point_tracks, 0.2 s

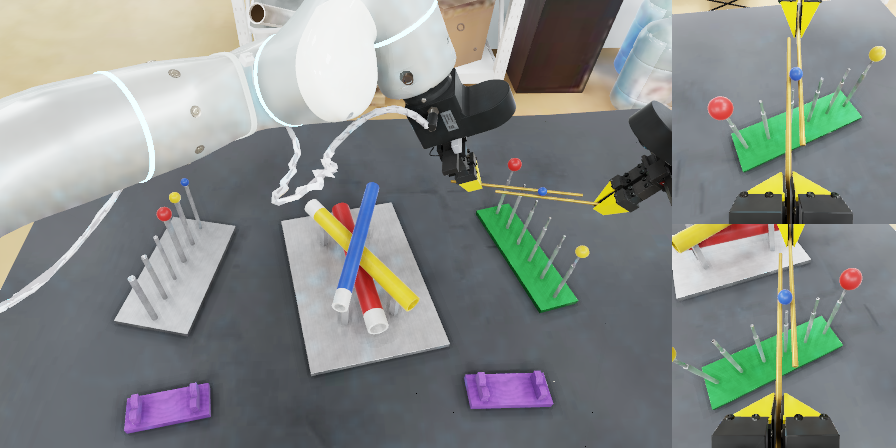R 371 -25 646, -47 51 72, 18 -74 65, 3. L 193 -59 674, 50 63 59, -18 74 -64, 4. Camera 592, -1 -66 -75
0: (696.0, 150.8, 0.560)
1: (608.4, 211.6, 0.639)
2: (605.2, 199.4, 0.654)
10: (440.5, 118.1, 0.603)
11: (471.2, 188.1, 0.666)
12: (471.1, 176.8, 0.682)

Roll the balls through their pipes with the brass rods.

0: (693.2, 154.5, 0.565)
1: (606.4, 213.6, 0.644)
2: (603.7, 203.3, 0.657)
10: (439.9, 122.4, 0.607)
11: (470.0, 191.0, 0.672)
12: (470.0, 181.4, 0.685)
